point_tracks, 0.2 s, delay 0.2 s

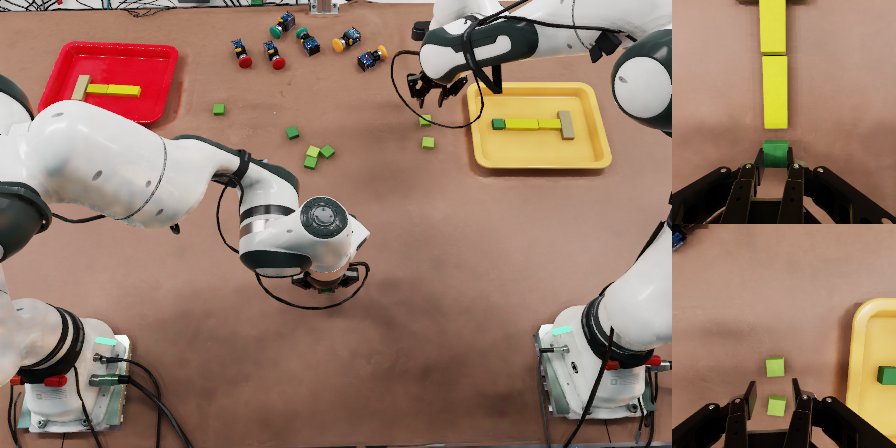R 233 -298 1155, 1 41 91, 100 -4 1, 44. L -21 136 1010, 1 41 91, 100 -4 1, 27. Camera 1016, -1 -41 -91
0: (440.0, 67.6, 1.045)
1: (417.7, 103.1, 1.154)
2: (443.7, 102.1, 1.155)
10: (324.5, 269.7, 0.900)
11: (337.3, 287.1, 1.010)
12: (315.4, 288.0, 1.010)

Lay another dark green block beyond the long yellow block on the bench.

0: (434.9, 82.6, 1.096)
1: (413.5, 115.2, 1.204)
2: (438.5, 114.4, 1.205)
10: (325.4, 271.6, 0.915)
11: (331.3, 287.5, 1.026)
12: (322.2, 287.8, 1.025)
